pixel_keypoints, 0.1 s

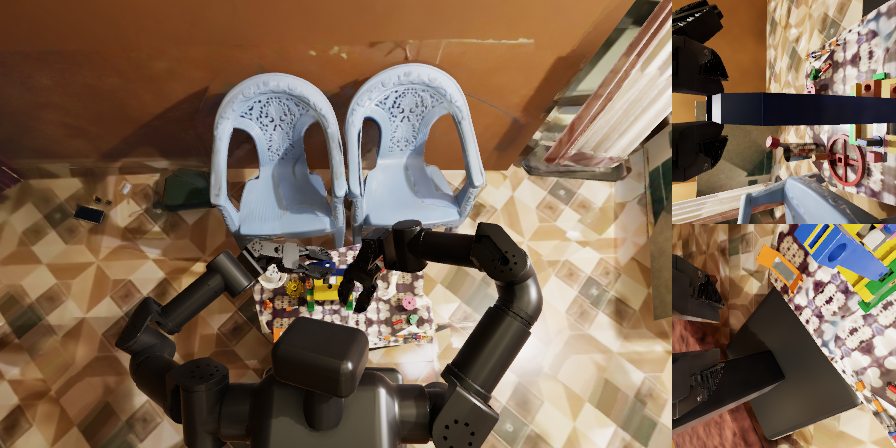R 46 243 1070, -24 81 53, 82 47 -34, 27. L -26 130 1127, 87 20 45, -1 -90 43, 24. Camera 1405, -1 -43 -90

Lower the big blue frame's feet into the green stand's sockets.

R526577500508613501523628498 L457552502492556498492565507
